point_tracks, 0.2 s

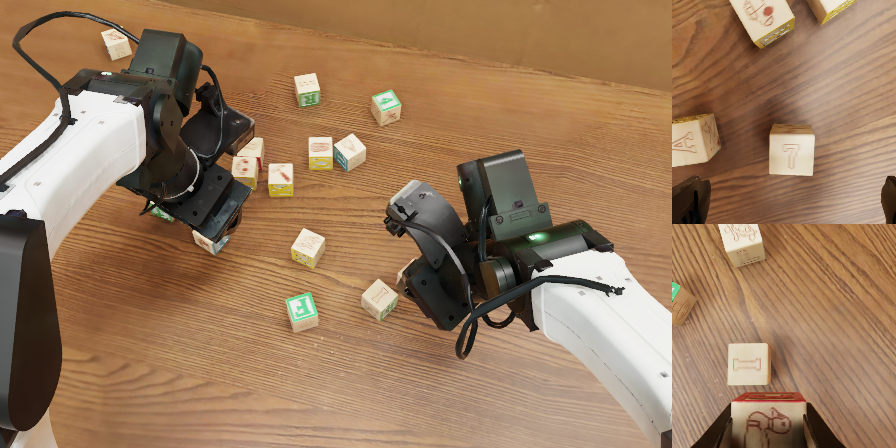R 86 57 815, -40 12 91, 69 -61 39, 29. L -148 -21 859, 13 29 95, 84 47 -26, 76. Camera 819, 0 -50 -87
0: (482.2, 271.4, 0.706)
1: (401.8, 293.1, 0.805)
2: (432.0, 263.4, 0.824)
10: (167.2, 166.1, 0.746)
11: (238.1, 225.5, 0.847)
12: (170.3, 185.7, 0.872)

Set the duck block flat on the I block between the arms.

0: (478.8, 279.4, 0.693)
1: (401.1, 294.1, 0.795)
2: (424.8, 271.0, 0.809)
10: (164.1, 176.0, 0.752)
11: (235.3, 236.0, 0.851)
12: (168.7, 195.2, 0.878)
